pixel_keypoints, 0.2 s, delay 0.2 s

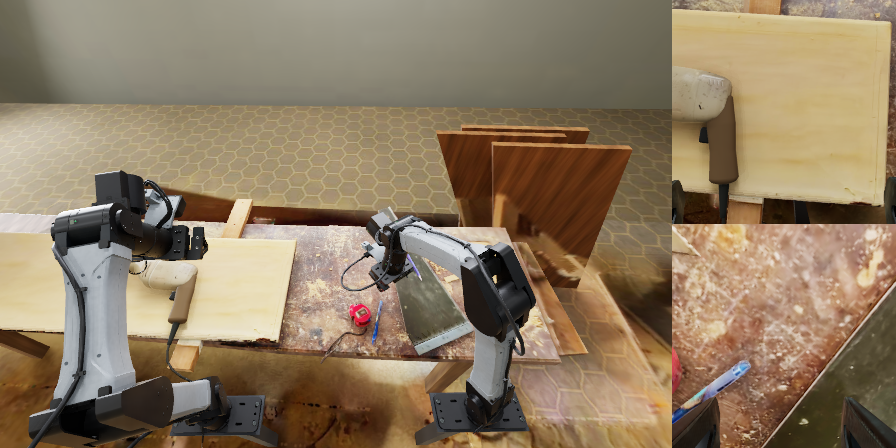R 153 173 855, 0 65 76, 82 -44 37, 61. L -341 52 639, -2 19 98, 100 -3 2, 98. Camera 838, -2 -66 -75

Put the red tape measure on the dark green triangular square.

R545574446527619448549590462 L313524500
